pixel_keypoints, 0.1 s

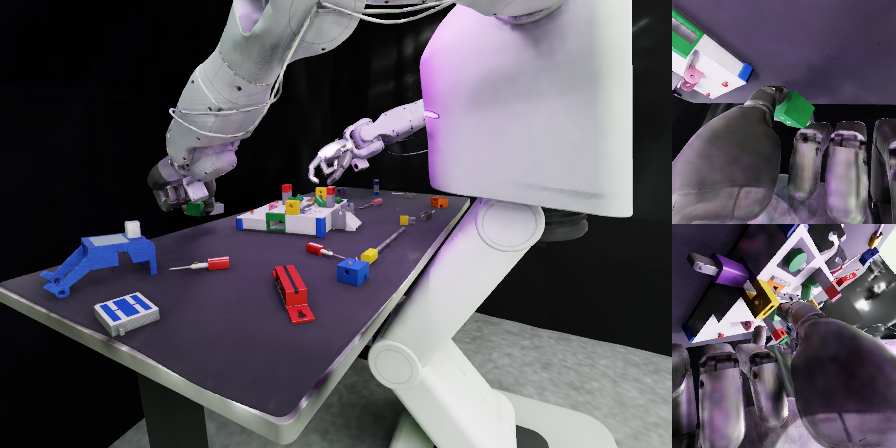R -37 -124 1009, -19 90 -40, 96 7 -29, 25, tips -38 -78 198, -35 -109 197, -18 -75 99, 1 -78 90, 19 -87 80. L -308 -28 758, 1 78 63, -98 -13 18, 32, tips -44 76 197, -44 118 198, -17 75 101, 3 76 93, 21 82 84. Camera 243, 0 -97 -26

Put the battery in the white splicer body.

R495388500479437501496438499t500500500i500500500 L344408492351479492369482494i500500500r500500500
